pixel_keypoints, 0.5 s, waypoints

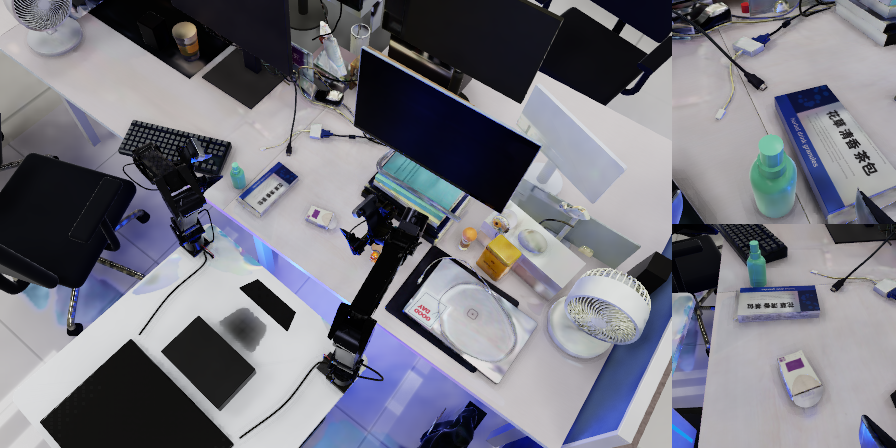R 52 -10 1455, -67 -35 66, 69 -63 36, 86. L -374 -176 1650, 80 -20 57, 49 77 -41, 87. Camera 1535, 3 -47 -88

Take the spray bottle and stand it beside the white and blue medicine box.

done
